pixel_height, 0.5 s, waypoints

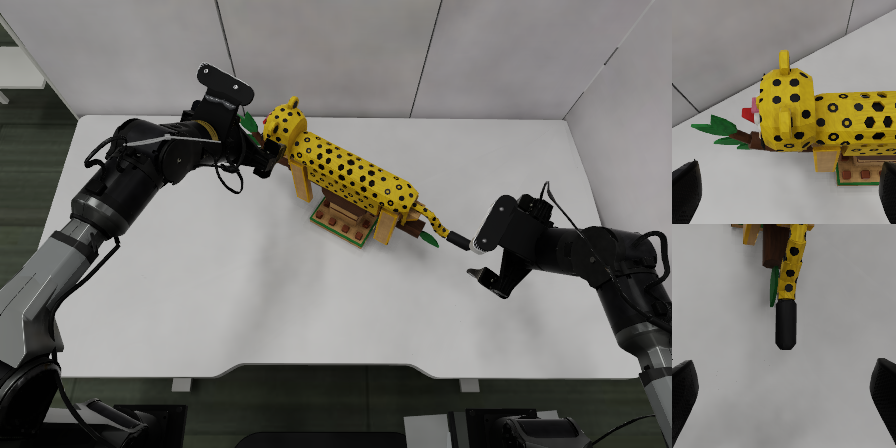R 250 625 267, -25 87 42, 49 -26 83, 99. L -122 555 416, 32 71 63, 86 6 -51, 98. Camera 856, 1 90 43, 100 -2 0

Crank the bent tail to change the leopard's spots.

done
